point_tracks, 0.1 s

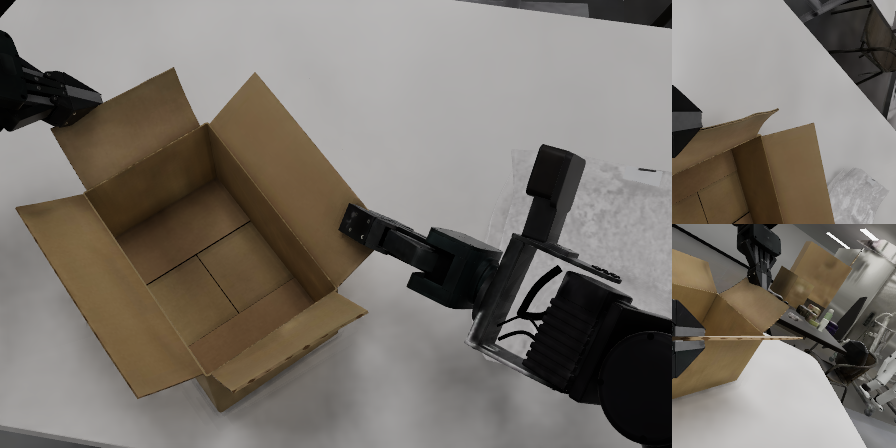R 23 0 806, -80 -38 47, 47 8 88, 3. L -236 -111 839, 66 10 75, 35 83 -43, 0. Camera 849, 0 -46 -89
0: (479.0, 279.6, 0.750)
1: (355.7, 222.9, 0.796)
2: (367.5, 224.9, 0.816)
10: (-44.6, 75.0, 0.749)
11: (83.7, 112.8, 0.834)
12: (78.7, 96.1, 0.843)

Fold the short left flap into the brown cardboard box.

0: (479.6, 281.0, 0.751)
1: (357.2, 225.0, 0.798)
2: (367.4, 226.8, 0.816)
10: (-30.5, 95.2, 0.730)
11: (99.6, 132.8, 0.815)
12: (94.5, 115.4, 0.824)
